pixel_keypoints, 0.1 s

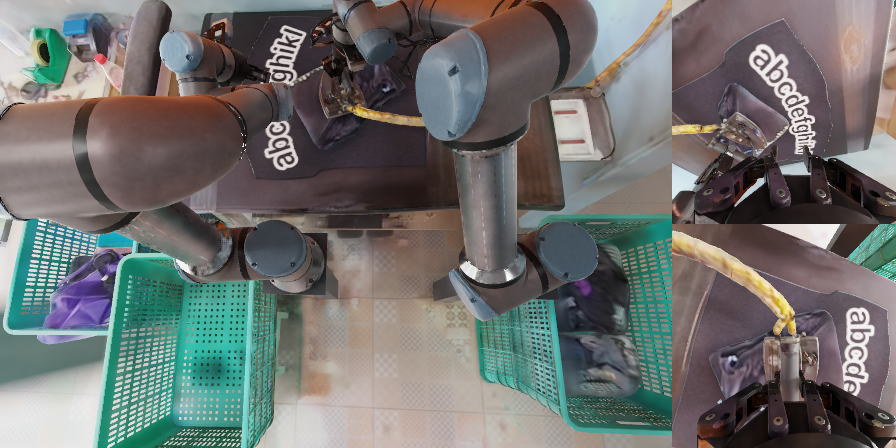R 26 -427 1040, -2 24 97, -96 27 -9, 30. L -208 -400 948, 27 -26 93, -92 -36 17, 44. Camera 1036, -8 -26 -96

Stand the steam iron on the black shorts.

R512241507513284505506286507 L398267500413272499432281501
